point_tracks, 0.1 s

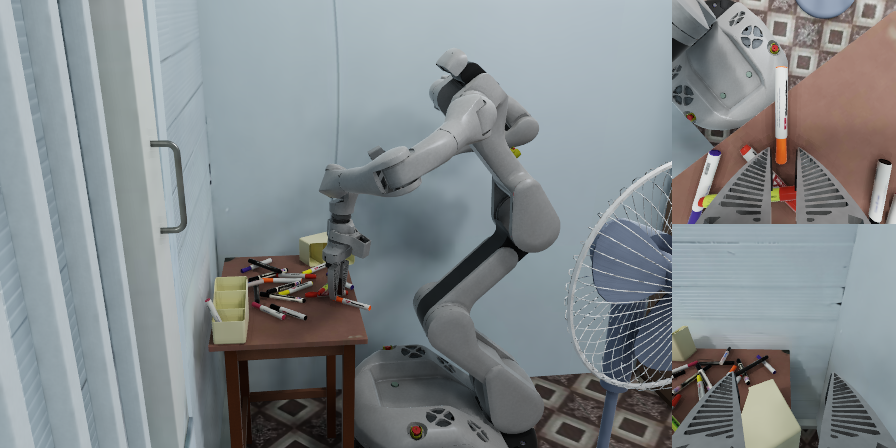R 11 -107 2143, -91 41 4, -12 -34 93, 119. L 3 210 1872, -6 93 37, -53 29 -80, 31. Camera 870, 0 -94 -34
0: (370.6, 179.1, 2.138)
1: (341.8, 199.4, 2.078)
2: (336.9, 187.7, 2.208)
10: (339.1, 257.2, 1.827)
11: (332.4, 296.1, 1.851)
12: (341.2, 289.8, 1.892)

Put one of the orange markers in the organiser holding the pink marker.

0: (370.6, 179.1, 2.138)
1: (341.8, 199.4, 2.078)
2: (336.9, 187.7, 2.207)
10: (339.9, 259.7, 1.831)
11: (333.2, 298.5, 1.855)
12: (342.2, 292.0, 1.896)
